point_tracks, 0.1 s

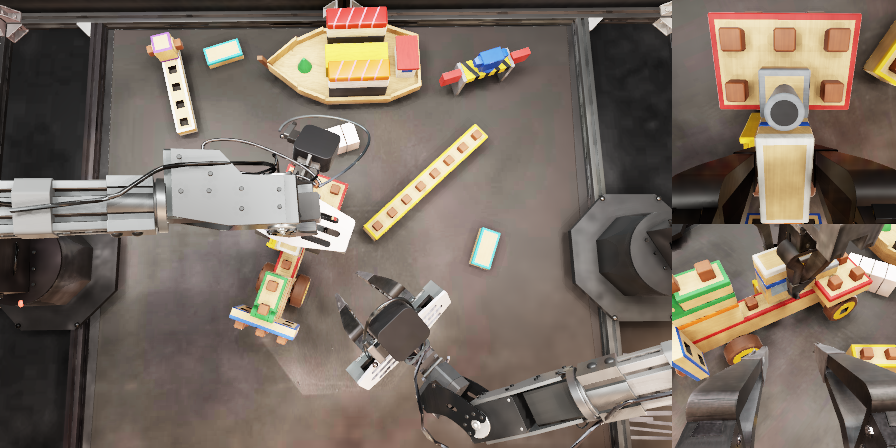R 21 88 561, -62 -53 58, 70 -71 10, 35. L -58 12 599, 0 12 99, 95 32 -4, 31. Camera 697, 0 -13 -99
0: (416.8, 352.0, 0.492)
1: (337.6, 303.6, 0.558)
2: (365.7, 274.4, 0.563)
10: (286.2, 221.8, 0.480)
11: (312.7, 238.0, 0.598)
12: (279.6, 226.6, 0.600)

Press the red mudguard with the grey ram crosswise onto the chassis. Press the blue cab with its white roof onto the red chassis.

0: (416.8, 352.0, 0.492)
1: (337.5, 303.7, 0.558)
2: (365.8, 274.3, 0.563)
10: (286.3, 222.0, 0.482)
11: (302.5, 234.7, 0.601)
12: (289.5, 230.2, 0.602)
